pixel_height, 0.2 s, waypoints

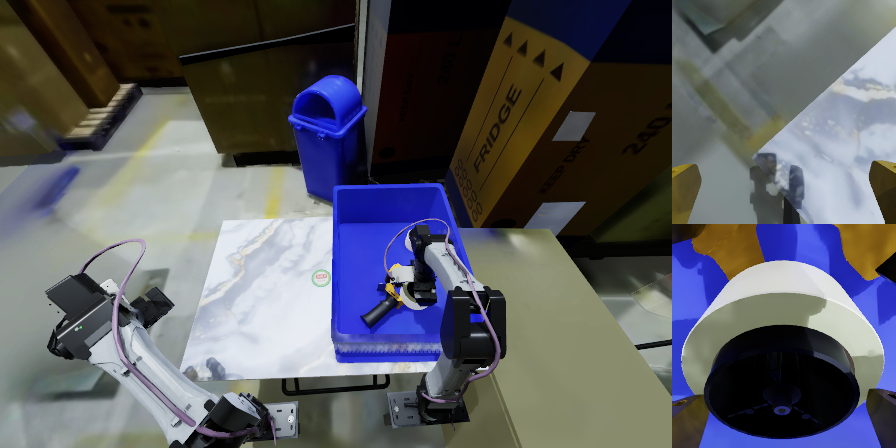R 272 806 382, 17 98 -1, 4 0 100, 90. L -456 604 204, -40 86 32, 62 0 78, 94. Camera 889, -1 78 63, 100 1 0

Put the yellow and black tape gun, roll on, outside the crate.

R421287081499505505501 L138321285
